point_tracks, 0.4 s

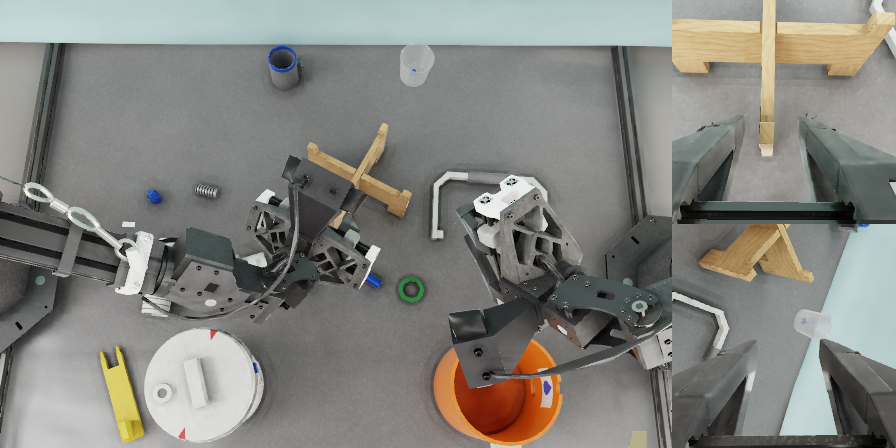R 136 3 611, -46 -36 81, -35 -76 -54, 32. L -1 -12 756, 35 -40 85, 87 46 -14, 28. Camera 810, 0 -28 -96
0: (558.5, 278.2, 0.513)
1: (474.4, 245.9, 0.625)
2: (462.8, 207.4, 0.597)
10: (296.3, 256.8, 0.654)
11: (351.7, 223.0, 0.752)
12: (318.5, 205.6, 0.759)

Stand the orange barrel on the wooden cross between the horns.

0: (536.0, 311.9, 0.503)
1: (492.0, 325.8, 0.621)
2: (468.1, 283.2, 0.621)
10: (290.4, 259.5, 0.646)
11: (346.9, 225.2, 0.744)
12: (313.4, 207.3, 0.751)
